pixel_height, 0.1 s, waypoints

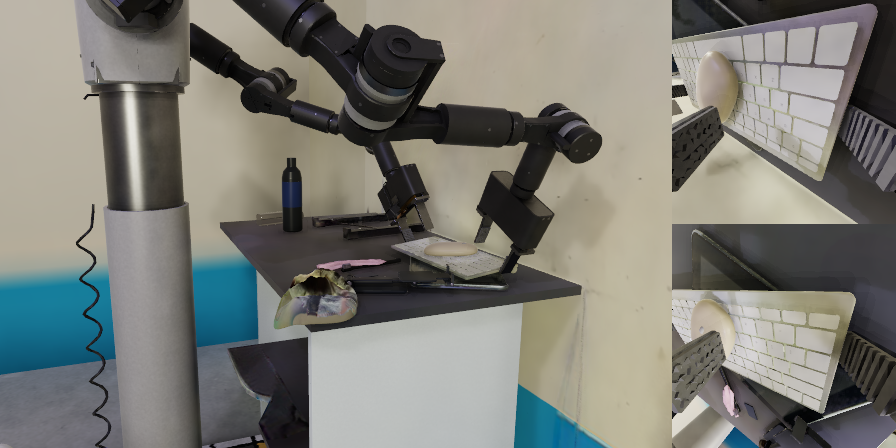R 307 248 1031, -18 89 42, 35 46 -81, 80. L 189 249 1229, 34 82 -46, -31 56 77, 80. Camera 301, 0 18 98, 100 0 0

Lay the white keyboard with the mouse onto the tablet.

R495254050500499501499 L417232051501498500500
